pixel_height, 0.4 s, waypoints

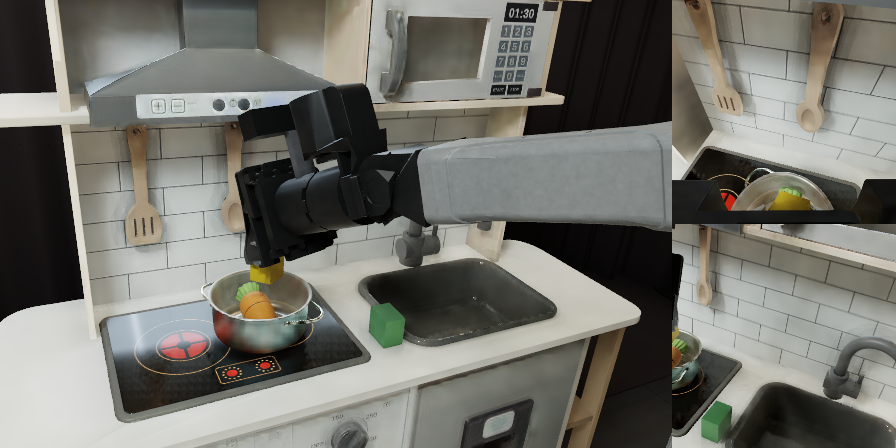R -65 294 588, -58 44 69, 76 -2 65, 35. Camera 402, 2 39 92, 100 -6 0

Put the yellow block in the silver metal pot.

R243282080494492497465
